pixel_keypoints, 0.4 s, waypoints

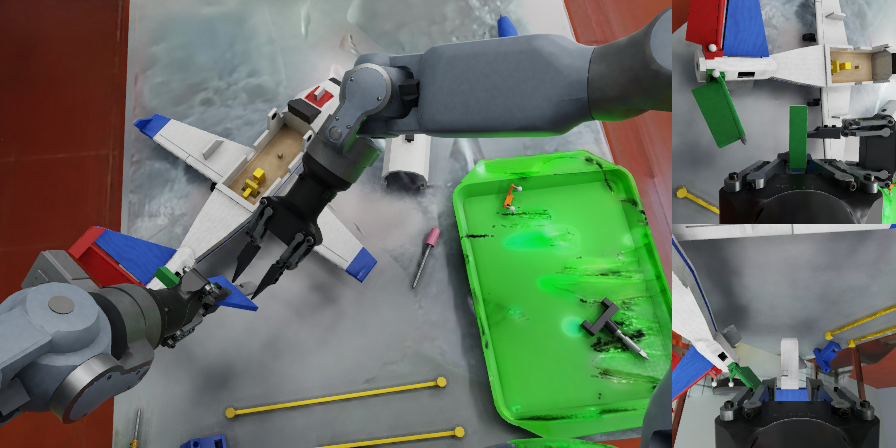R -116 78 806, -58 79 21, 75 61 -23, 32. L -138 88 770, 31 -3 95, 57 -79 -22, 7. Camera 900, 0 -41 -91

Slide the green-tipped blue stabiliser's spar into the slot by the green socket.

R482435475412528477445569475 L337629498395596499386614497
